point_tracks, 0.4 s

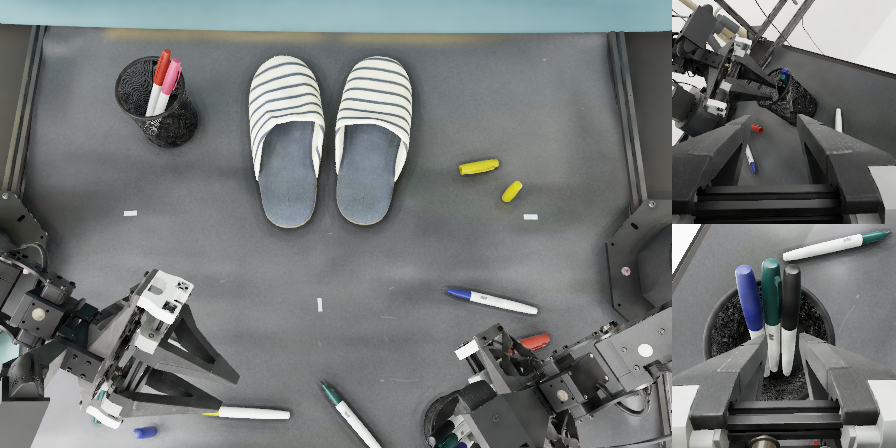R 144 215 645, -48 51 72, -50 -83 26, 21. L -106 147 529, 87 47 13, -48 75 45, 31. Camera 784, -1 -28 -96
0: (550.5, 388.3, 0.559)
1: (479.7, 440.2, 0.640)
2: (458.5, 405.3, 0.651)
10: (91.9, 328.4, 0.514)
11: (205.7, 407.0, 0.541)
12: (228.0, 371.0, 0.518)

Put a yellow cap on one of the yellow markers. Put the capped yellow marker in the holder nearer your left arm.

0: (573.5, 379.5, 0.535)
1: (496.9, 434.5, 0.616)
2: (474.7, 398.5, 0.627)
10: (87.1, 333.4, 0.516)
11: (200.0, 405.0, 0.557)
12: (221.8, 379.8, 0.526)
